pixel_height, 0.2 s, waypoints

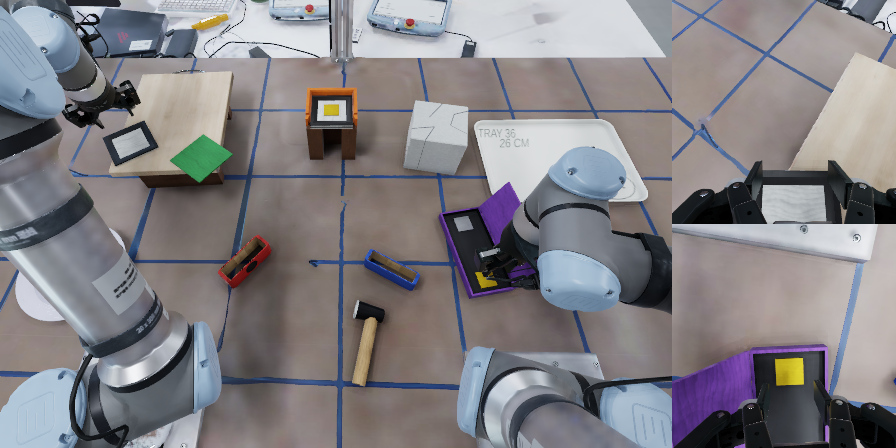R 313 656 267, 0 100 0, -98 0 -18, 44. L -510 569 604, -26 88 39, 83 0 56, 62. Camera 725, -1 87 49, 100 1 0

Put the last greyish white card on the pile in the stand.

R497268069500500500499 L118120139500500500499
